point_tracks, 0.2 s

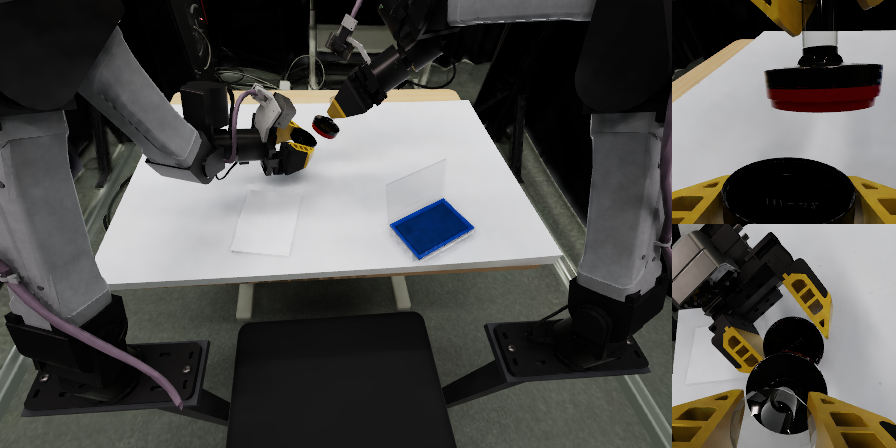R -1 -205 547, -81 45 37, 12 -49 86, 32. L -64 -160 599, 86 -18 48, 42 78 -46, 52. Camera 462, 3 -60 -80
0: (395.1, 65.3, 0.503)
1: (333.8, 111.3, 0.525)
2: (337.3, 106.3, 0.570)
10: (240.9, 145.5, 0.542)
11: (310.0, 154.5, 0.583)
12: (296.3, 130.0, 0.616)

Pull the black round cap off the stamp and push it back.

0: (395.4, 61.8, 0.498)
1: (333.8, 105.6, 0.531)
2: (335.1, 103.9, 0.548)
10: (248.0, 148.8, 0.533)
11: (313.1, 150.4, 0.584)
12: (306.6, 139.8, 0.600)
